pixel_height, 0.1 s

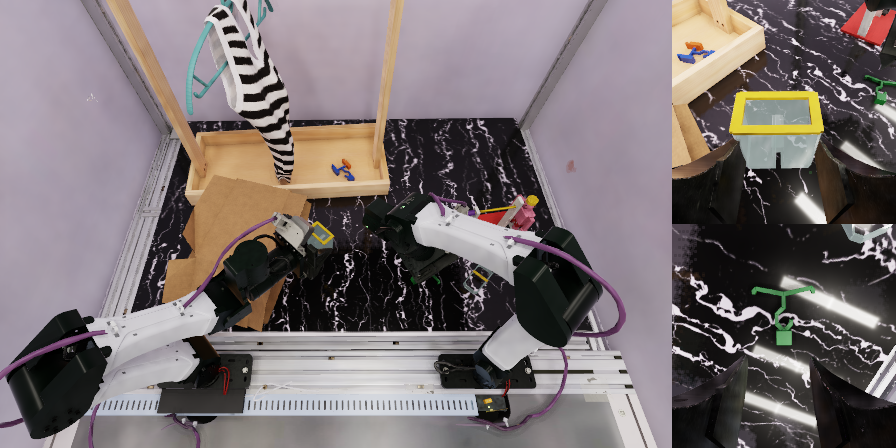R 183 763 342, 48 85 22, 41 1 -91, 49. L -48 695 364, 70 16 69, 70 0 -71, 54. Camera 853, -1 86 51, 100 2 0

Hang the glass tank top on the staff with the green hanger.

R418268075500501495499 L319242158500500500460
